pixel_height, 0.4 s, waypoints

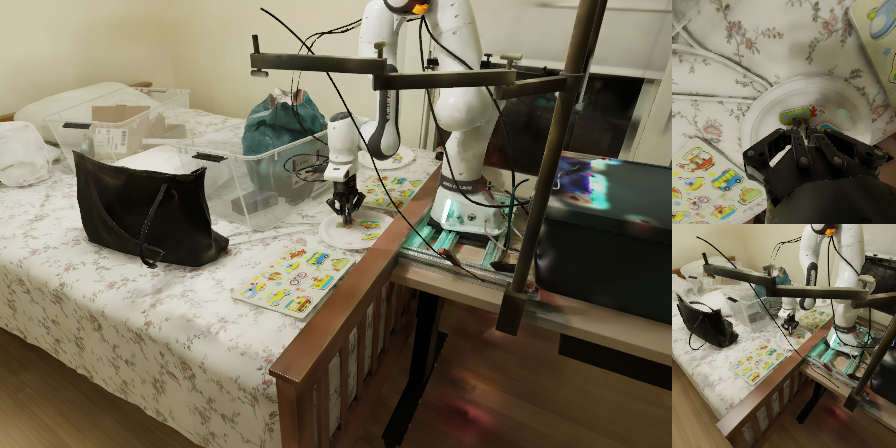R 38 693 1257, 6 100 -2, 92 -5 38, 12. Camera 718, 0 49 87, 100 0 0

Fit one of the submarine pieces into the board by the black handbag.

R347208072500510500488
